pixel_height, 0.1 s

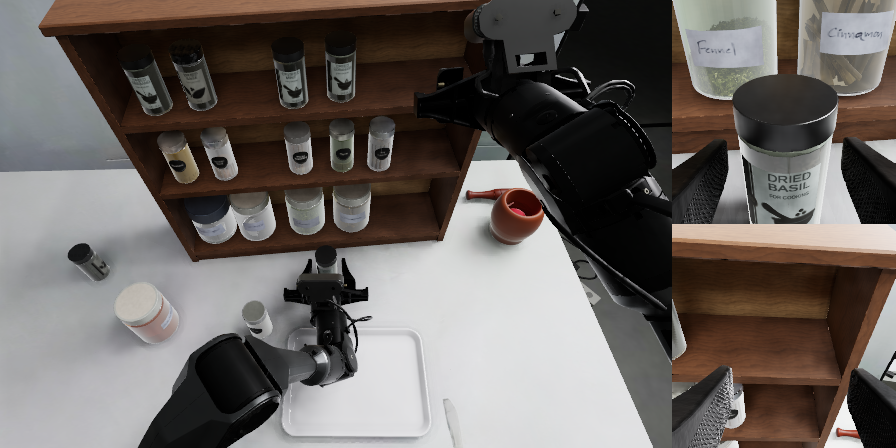R 152 273 397, -4 33 94, 100 -5 6, 63. L -32 726 413, 1 17 99, 100 0 -1, 62. Camera 778, -2 81 58, 100 2 0

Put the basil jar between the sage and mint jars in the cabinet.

R476077505500500500501 L327264050499501500492
